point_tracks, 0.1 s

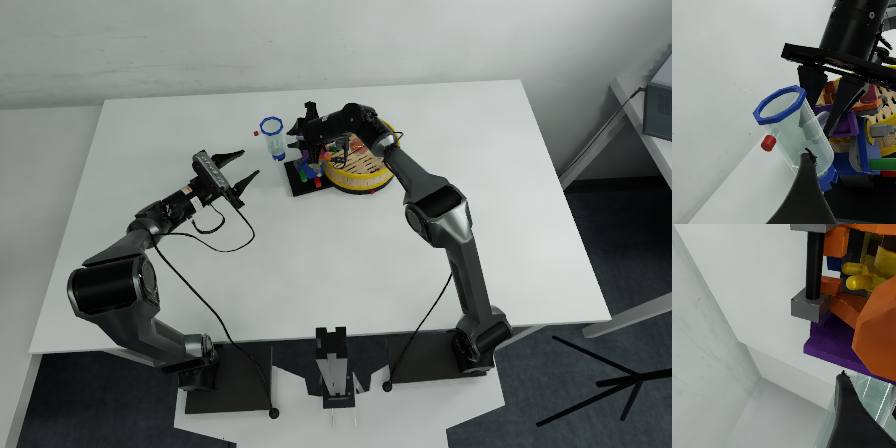R -106 -209 961, -70 4 71, 5 100 -1, 25. L -199 -133 866, 71 -56 43, 58 81 11, 47. Camera 924, -1 -46 -89
0: (326.5, 129.1, 0.876)
1: (292.9, 130.6, 0.961)
2: (293.7, 148.6, 0.961)
10: (200.9, 192.6, 0.814)
11: (255.9, 176.6, 0.869)
12: (237.7, 151.7, 0.862)

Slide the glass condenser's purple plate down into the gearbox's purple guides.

0: (326.6, 129.5, 0.877)
1: (292.9, 128.8, 0.962)
2: (294.0, 151.0, 0.962)
10: (200.9, 192.6, 0.814)
11: (256.0, 176.7, 0.869)
12: (237.6, 151.6, 0.862)
